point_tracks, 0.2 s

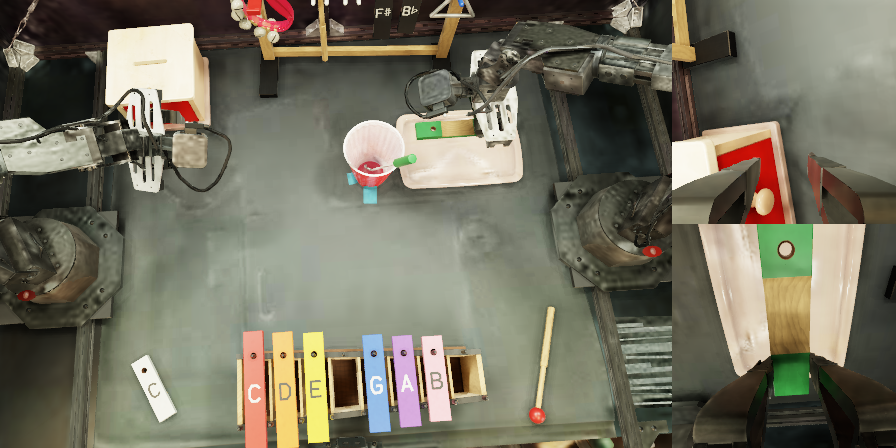R 238 -163 830, 3 29 96, -6 -95 29, 27. L -258 -149 841, 28 -23 93, -7 96 26, 34. Camera 854, -1 -28 -96
0: (501.6, 84.4, 0.715)
1: (482.9, 137.8, 0.823)
2: (478.8, 112.1, 0.836)
10: (134.4, 140.7, 0.729)
11: (181.4, 151.1, 0.848)
12: (181.2, 118.4, 0.834)

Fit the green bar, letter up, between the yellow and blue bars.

0: (499.9, 73.0, 0.680)
1: (478.0, 122.0, 0.792)
2: (476.3, 110.6, 0.797)
10: (136.8, 142.8, 0.727)
11: (188.1, 155.4, 0.845)
12: (189.3, 114.9, 0.824)
